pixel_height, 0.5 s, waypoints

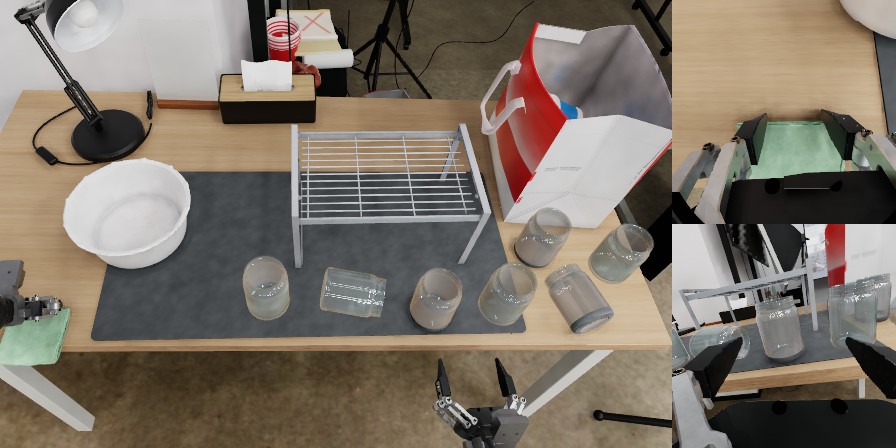R 246 778 299, -10 -4 99, 97 20 11, 101. L -490 846 410, -5 87 50, 100 0 10, 57. Camera 857, 3 81 58, 100 -4 0

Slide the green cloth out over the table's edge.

L037295041500499500499
